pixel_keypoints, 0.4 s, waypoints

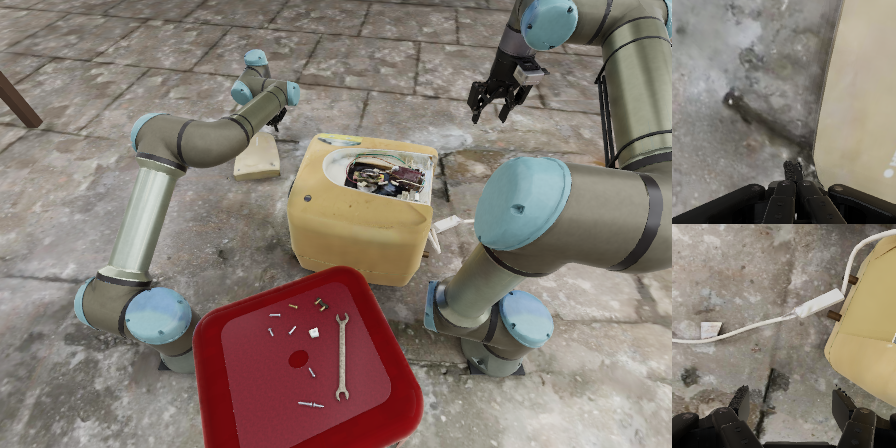R 390 -269 823, 0 62 79, -99 12 -9, 70. L -257 -410 1369, 6 52 85, -91 39 -17, 0. Camera 888, -1 -61 -79

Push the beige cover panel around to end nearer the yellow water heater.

R670275500666341499635346500 L432311481438348484440346482
